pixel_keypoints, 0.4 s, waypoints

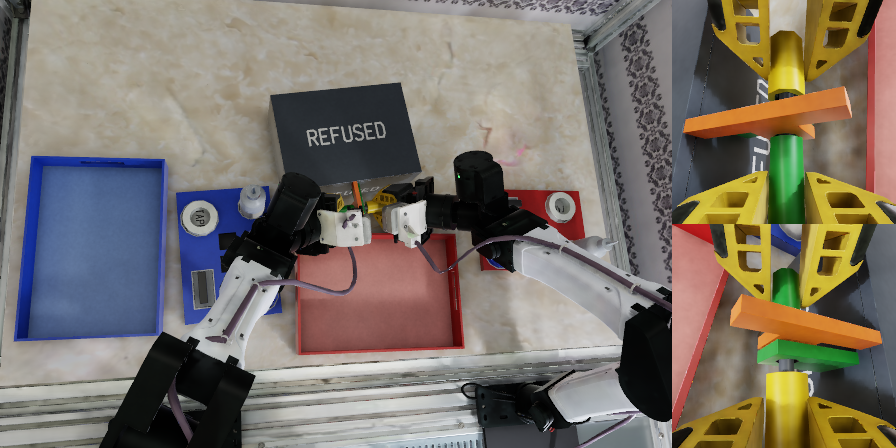R 75 -31 844, -87 -9 48, -7 -94 -32, 19. L 3 -20 829, 54 -25 80, 9 97 24, 15. Camera 860, 19 -21 -96

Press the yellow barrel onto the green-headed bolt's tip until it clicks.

R610484499543481497543465504 L458510499501491497500474502
